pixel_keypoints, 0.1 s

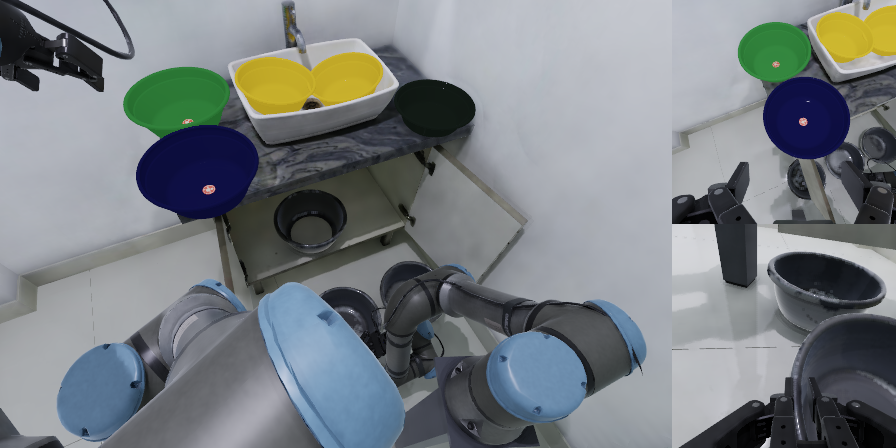R 72 505 1381, -81 43 40, -26 -88 40, 16. L -391 -204 521, -5 10 99, 100 -1 5, 87. Camera 1555, 3 -58 -82

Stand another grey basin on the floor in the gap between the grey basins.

R545680501520698503517689500 L163217500275295500196294500
